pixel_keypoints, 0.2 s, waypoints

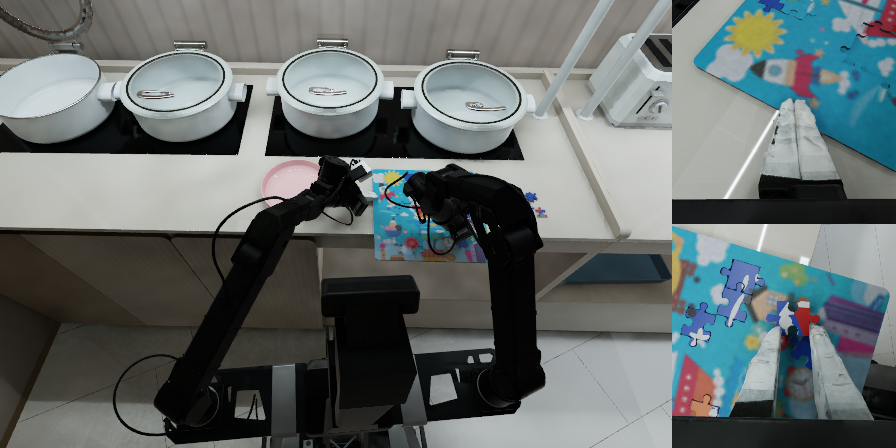R 333 11 912, 64 28 71, 23 81 -53, 24. L 106 -78 999, 76 -6 64, 46 75 -48, 0. Camera 809, 0 -55 -84

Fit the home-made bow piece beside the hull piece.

R603485494614489503623505510
